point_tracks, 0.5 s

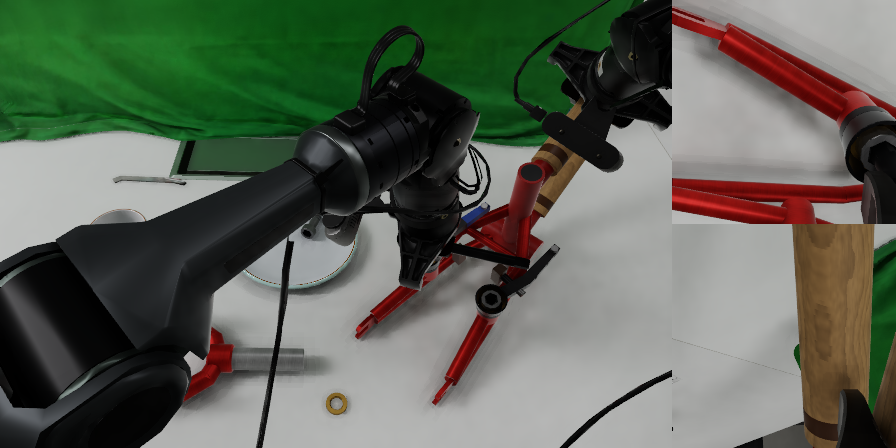R 319 -149 600, 26 3 97, -76 -61 22, 33. L 106 24 537, 22 44 87, 32 -88 36, 11. Camera 536, 3 -67 -75
0: (623.8, 71.4, 0.484)
1: (612.0, 115.9, 0.594)
2: (574.5, 92.4, 0.605)
10: (424.9, 192.1, 0.433)
11: (434.9, 233.7, 0.543)
12: (428.0, 258.2, 0.532)

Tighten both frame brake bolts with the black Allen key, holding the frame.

0: (623.5, 71.3, 0.484)
1: (609.9, 114.7, 0.594)
2: (576.2, 93.5, 0.605)
10: (419.5, 200.8, 0.433)
11: (434.7, 248.8, 0.537)
12: (417.6, 254.5, 0.539)
